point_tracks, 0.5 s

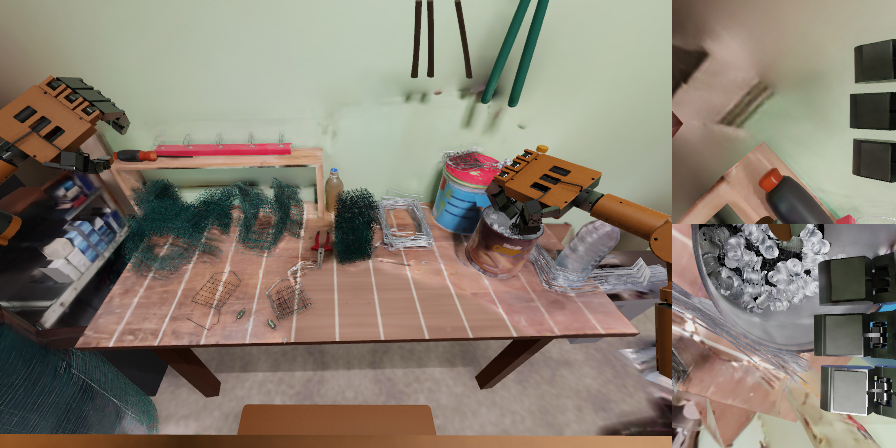R 469 -7 708, 35 71 61, -39 70 -60, 33, tips -133 -57 128, -133 -94 127, -110 -121 125, -88 -146 113. L -616 -206 713, -37 20 91, -21 -97 13, 69, tips -132 54 133, -162 132 128, -137 160 128, -110 183 116. Base. Head 0 43. Camera 627, 0 -73 -68
0: (516.0, 184.9, 0.635)
1: (513.3, 214.4, 0.724)
2: (513.4, 228.3, 0.692)
3: (-0.133, -0.057, 0.128)
4: (-0.133, -0.094, 0.127)
5: (-0.110, -0.121, 0.125)
6: (-0.088, -0.146, 0.113)
10: (82.6, 122.3, 0.604)
11: (103.2, 131.3, 0.719)
12: (106.4, 162.4, 0.707)
13: (-0.132, 0.054, 0.133)
14: (-0.162, 0.132, 0.128)
15: (-0.137, 0.160, 0.128)
16: (-0.110, 0.183, 0.116)
base: (0.000, 0.000, 0.000)
head: (0.000, 0.751)

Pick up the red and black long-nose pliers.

0: (520.7, 175.8, 0.617)
1: (516.7, 203.8, 0.715)
2: (517.3, 225.0, 0.667)
3: (-0.131, -0.049, 0.135)
4: (-0.161, -0.117, 0.133)
5: (-0.139, -0.146, 0.129)
6: (-0.116, -0.172, 0.117)
10: (82.8, 122.3, 0.604)
11: (103.2, 131.3, 0.718)
12: (106.4, 162.3, 0.707)
